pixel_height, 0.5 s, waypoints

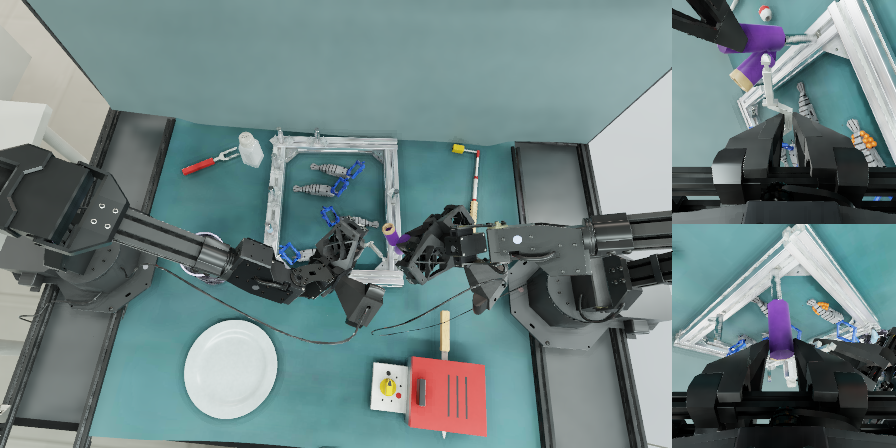R 136 659 221, -39 87 29, -68 -6 -73, 23. L 46 684 225, 54 66 53, -39 75 -54, 6. Camera 802, 1 93 36, 100 -1 0

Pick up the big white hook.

R406242135501500498485 L358244118500500500494
